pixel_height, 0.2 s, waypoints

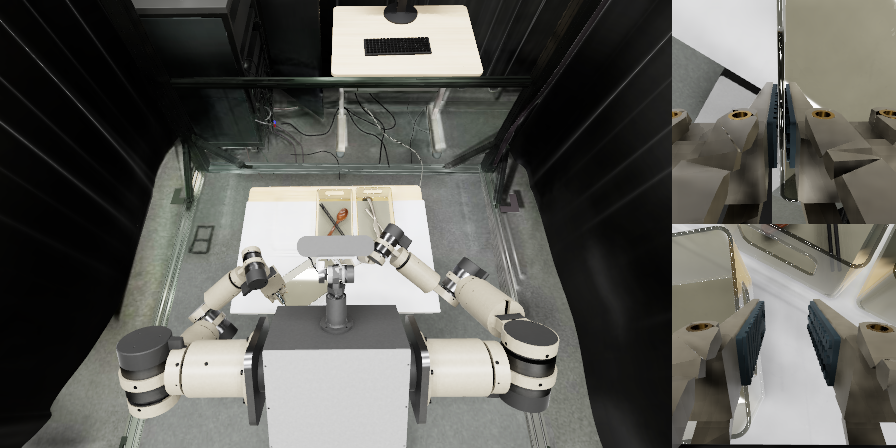R 28 1196 530, -25 87 42, 87 2 49, 26. L -211 1237 368, 16 98 -15, 80 -4 60, 4. Camera 1303, -1 87 48, 100 1 0

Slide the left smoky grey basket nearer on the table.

R347257105498501500501 L284298067501507500496
